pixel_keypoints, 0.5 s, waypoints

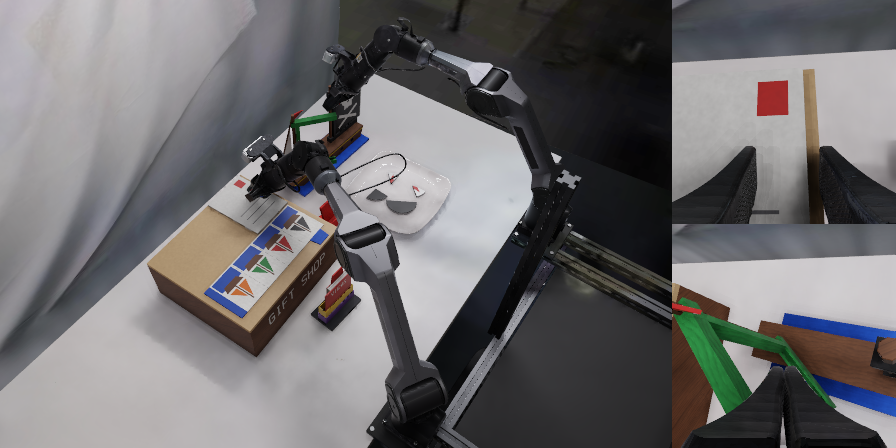R -18 -295 1412, -63 57 53, 37 -38 85, 0. L -185 -90 1353, -59 22 78, 57 -58 59, 35. Camera 1158, 0 -61 -79

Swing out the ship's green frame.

R528296481495350480498347481 L445431499428444501411465498
